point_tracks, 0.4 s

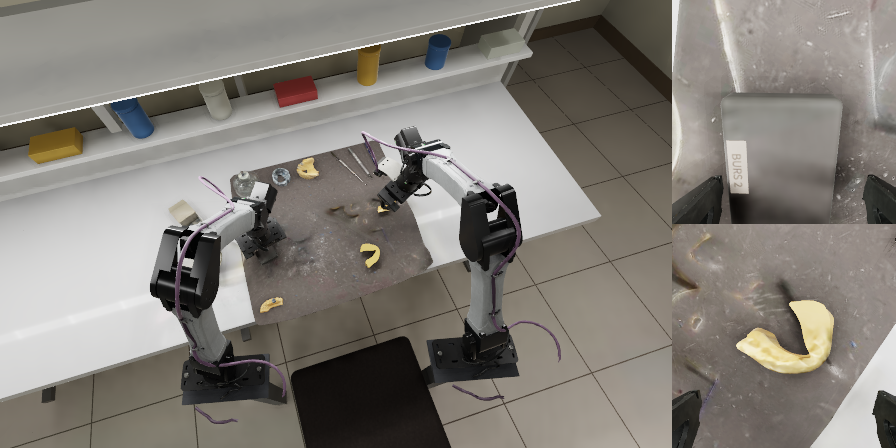R 170 -81 1058, -21 33 92, 68 -63 38, 90. L -209 60 1054, -5 36 93, 85 -48 23, 71. Camera 980, -2 -47 -88
0: (411.0, 177.7, 0.948)
1: (382.7, 207.8, 1.038)
2: (406.0, 185.0, 1.079)
10: (257.8, 230.5, 0.942)
11: (277.8, 237.0, 1.064)
12: (249.6, 252.4, 1.043)

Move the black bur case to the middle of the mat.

0: (411.0, 177.7, 0.948)
1: (382.7, 207.7, 1.037)
2: (406.0, 185.0, 1.079)
10: (256.9, 232.2, 0.945)
11: (276.1, 239.6, 1.067)
12: (249.6, 253.9, 1.046)
